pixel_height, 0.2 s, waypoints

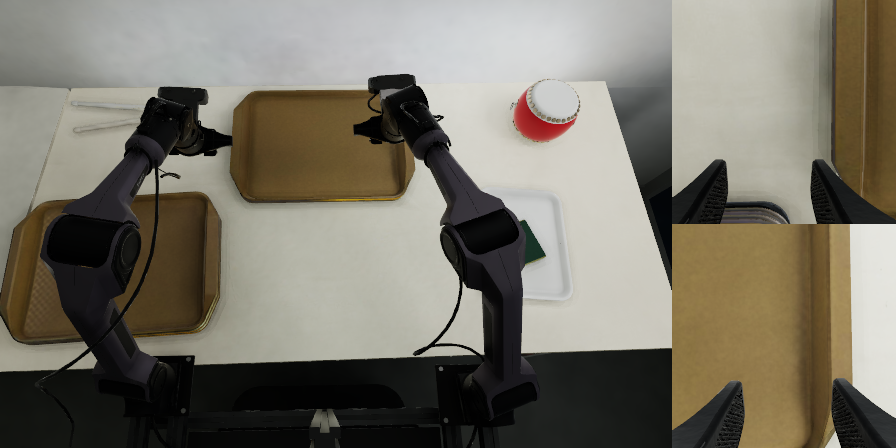R 138 798 518, 5 93 38, 100 -7 4, 46. L -275 809 488, -9 93 34, 100 8 3, 46. Camera 942, 2 93 36, 100 -2 0

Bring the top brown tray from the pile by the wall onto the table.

R404129141499500495501 L210140133501499503501
